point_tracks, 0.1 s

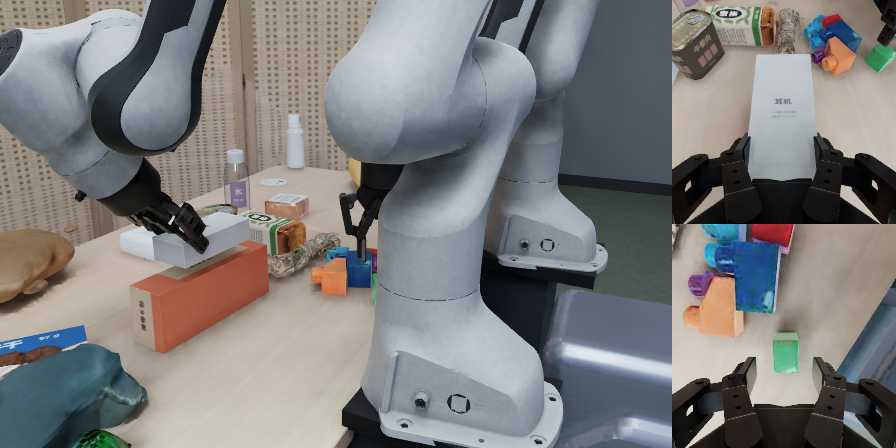R 71 40 903, -1 94 34, 100 0 3, 50. L -210 19 813, 34 54 77, 85 18 -50, 50. Camera 424, 0 -94 -33
0: (386.3, 174.1, 0.863)
1: (359.9, 250.5, 0.902)
2: (405.8, 250.6, 0.905)
10: (129.8, 187.0, 0.720)
11: (201.7, 243.3, 0.796)
12: (164.8, 233.2, 0.831)

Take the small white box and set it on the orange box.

0: (384.9, 193.6, 0.873)
1: (360.1, 268.7, 0.912)
2: (405.5, 268.2, 0.914)
10: (131.0, 201.3, 0.727)
11: (202.6, 256.2, 0.801)
12: (165.9, 245.9, 0.836)
